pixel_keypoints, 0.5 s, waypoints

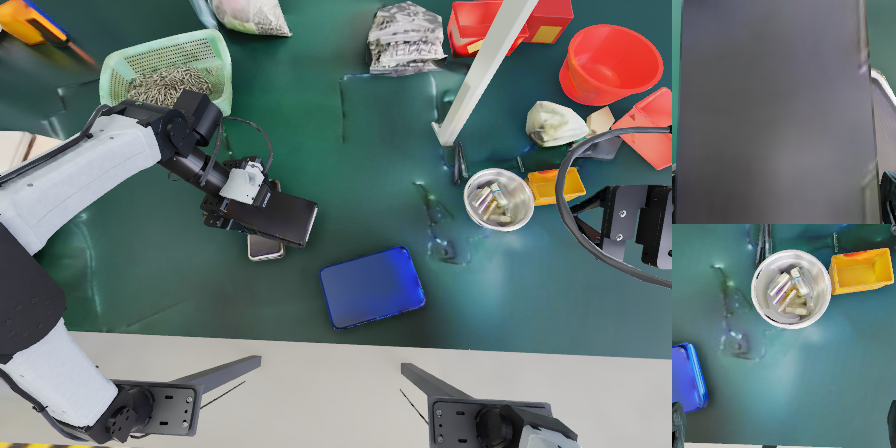R 309 -10 324, 1 -16 99, 100 0 -2, 98. L -157 -33 601, 52 43 74, -32 90 -30, 98. Camera 619, -2 -32 -95

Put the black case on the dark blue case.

R902521500 L371425496411510499431442493
